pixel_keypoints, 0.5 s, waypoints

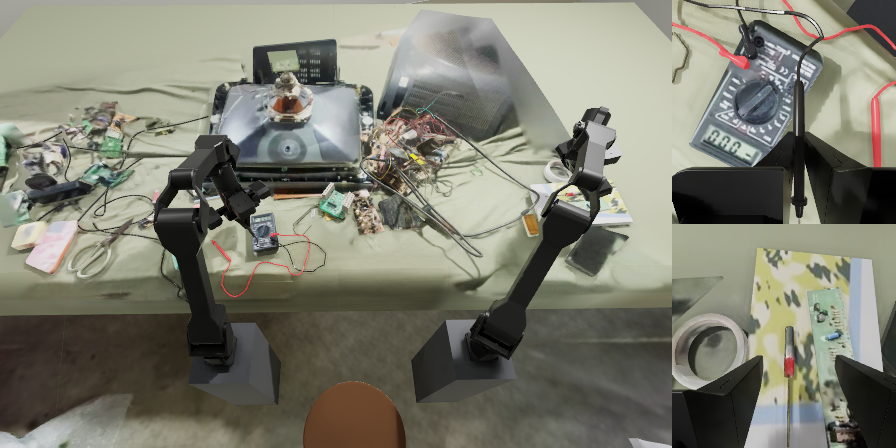R 707 -123 1004, 56 37 74, 13 84 -52, 50. L -249 0 965, 18 73 66, -76 53 -38, 5. Camera 874, 0 -54 -84

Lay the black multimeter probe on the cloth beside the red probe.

R743404500738420502752452498 L373466483391521479396516476
